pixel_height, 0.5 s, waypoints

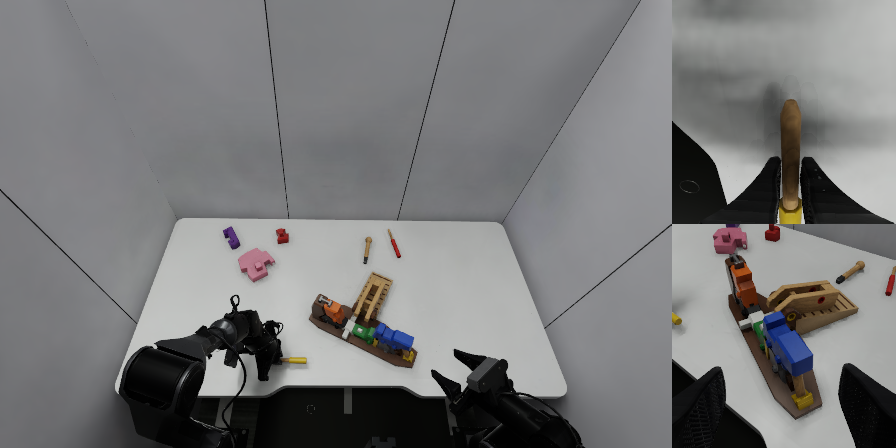R 257 753 235, -55 45 71, 79 0 61, 62. L -134 935 304, 25 97 -1, 1 1 100, 9. Camera 970, 2 77 63, 100 -2 0

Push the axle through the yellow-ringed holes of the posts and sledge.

R448365218500500500501 L278357042501500500491
